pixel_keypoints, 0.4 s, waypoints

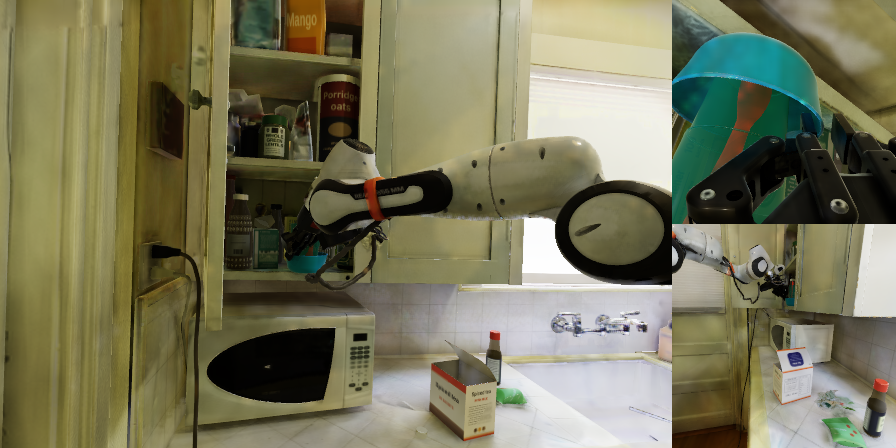R -113 78 840, -45 69 57, -66 17 -73, 16. Camera 501, 5 -100 -1

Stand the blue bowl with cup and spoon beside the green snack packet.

R474497509459542506452546513
